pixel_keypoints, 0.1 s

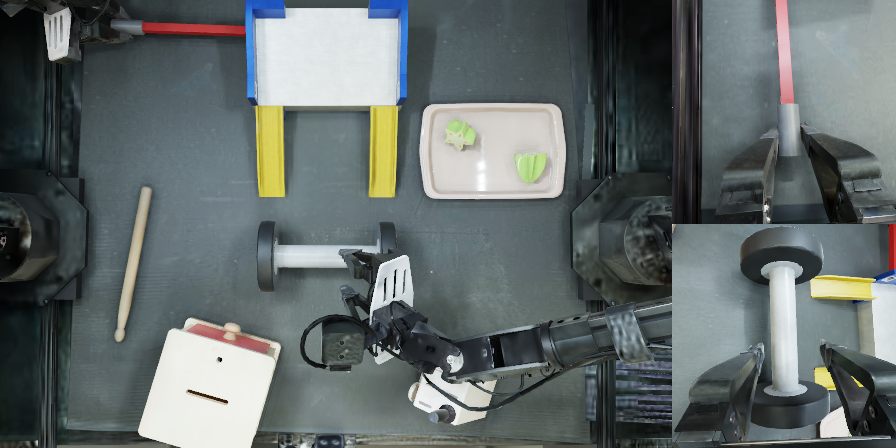R 14 66 748, -58 -38 72, 1 -89 -46, 50. L -321 -298 826, 59 1 81, 1 100 -2, 19. Camera 854, 1 -3 -100

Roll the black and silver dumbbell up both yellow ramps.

R569637500510605501511537499 L219174510298225508298206508
